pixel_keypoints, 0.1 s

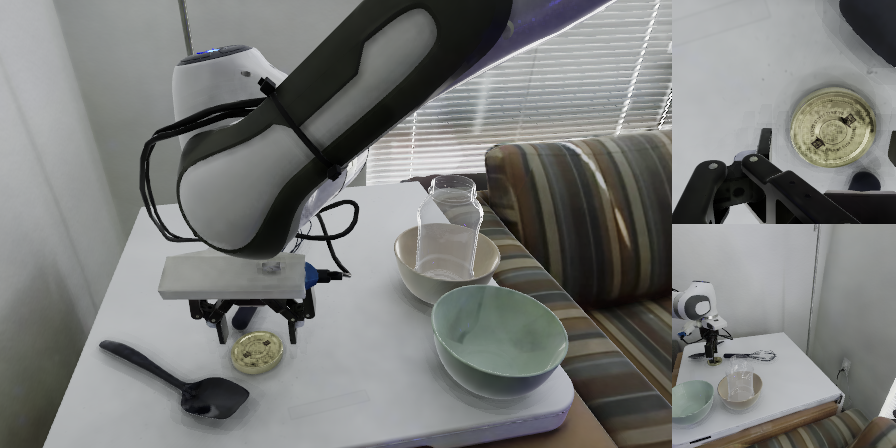R -97 145 578, 3 86 51, -100 1 4, 84. Camera 447, -2 -86 -51

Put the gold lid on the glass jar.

R410567512462680511380679511
